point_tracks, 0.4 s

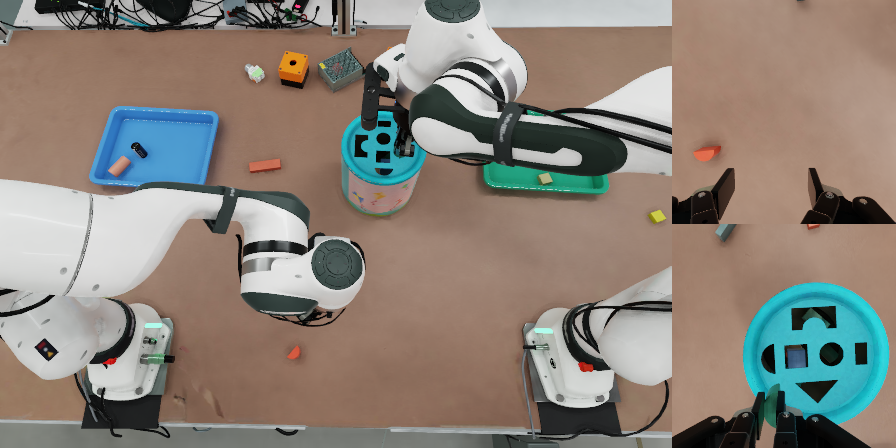R 135 -163 846, -5 33 94, 10 -94 33, 15. L -22 168 864, -6 32 95, 74 -62 26, 68. Camera 1024, -2 -36 -93
0: (413.0, 113.1, 0.733)
1: (399.5, 154.0, 0.840)
2: (400.3, 139.5, 0.852)
10: (327.8, 293.1, 0.751)
11: (340.6, 288.4, 0.876)
12: (310.2, 315.8, 0.853)

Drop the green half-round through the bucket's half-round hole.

0: (398.6, 125.6, 0.767)
1: (386.3, 161.7, 0.875)
2: (385.9, 153.6, 0.882)
10: (306.8, 327.6, 0.753)
11: (321.5, 315.4, 0.878)
12: (293.4, 345.8, 0.856)
